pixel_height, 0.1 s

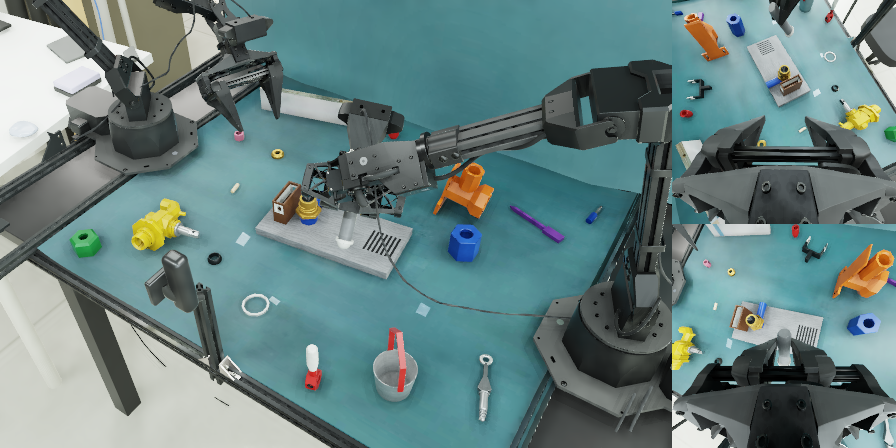R 28 665 764, 2 76 65, 97 13 -19, 20. L -144 646 968, 37 73 -57, -81 -3 -58, 68. Camera 796, 0 69 73, 100 0 0

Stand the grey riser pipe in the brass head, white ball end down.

R344185148514495498480 L259124131491501497500
